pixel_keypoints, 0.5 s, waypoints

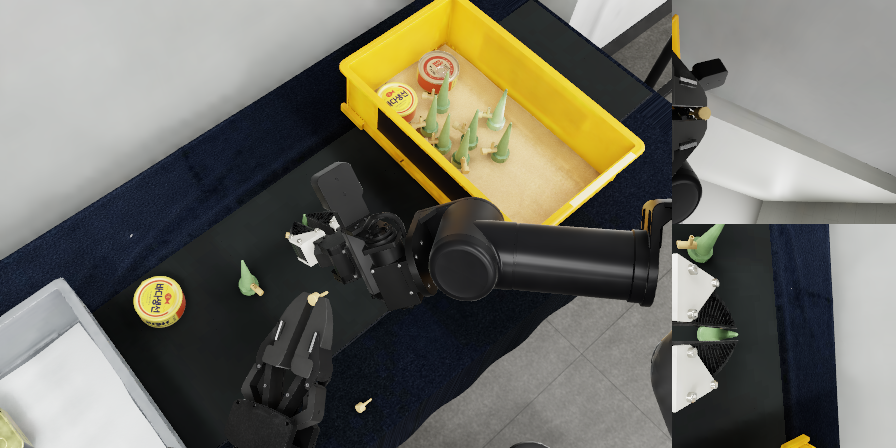R -49 3 1180, -38 -15 91, 83 -49 26, 13. L -26 91 818, 31 -94 13, 80 18 -57, 12. Camera 1117, 0 -45 -89

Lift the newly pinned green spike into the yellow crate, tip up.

R509505463470498466480488464 L441787501484629505469622497
